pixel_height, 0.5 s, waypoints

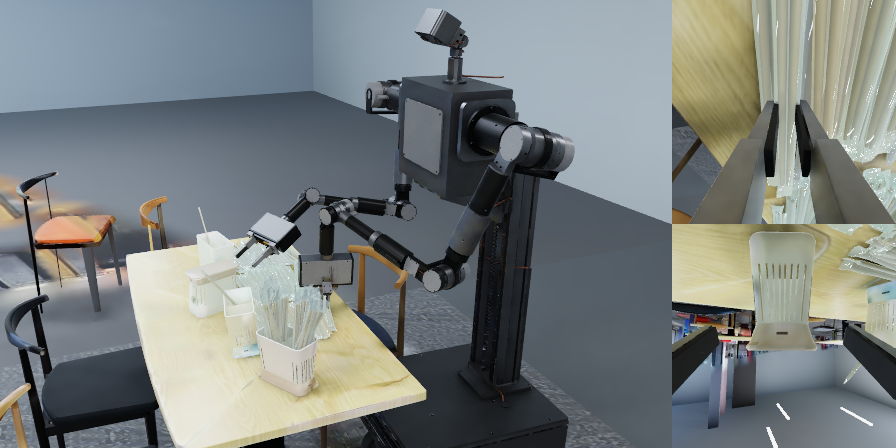R -268 807 1906, -66 50 -56, 65 1 -76, 82. L -34 909 1802, -3 99 13, -99 -1 -15, 9. Camera 927, 0 34 94, 100 0 0

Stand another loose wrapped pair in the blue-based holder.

R247259120500500499501 L326298042500501499495
